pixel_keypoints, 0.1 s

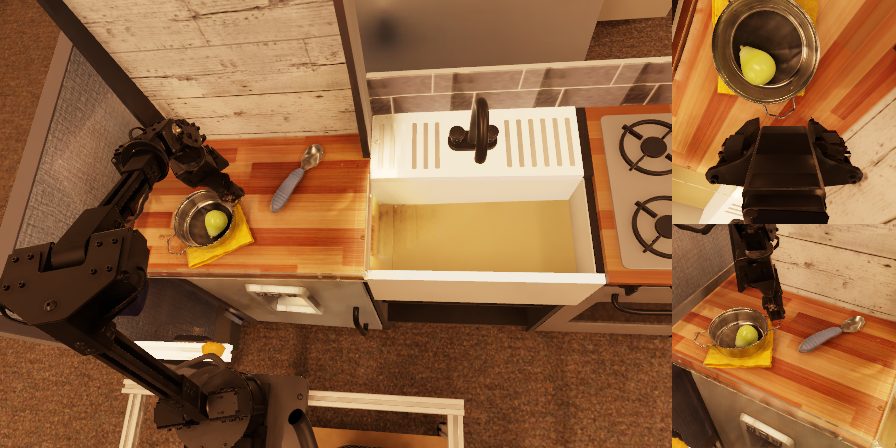R -166 -66 744, 27 26 93, -50 -78 37, 48. Camera 700, -16 -36 -92

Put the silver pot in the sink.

R353392519406465514387416516
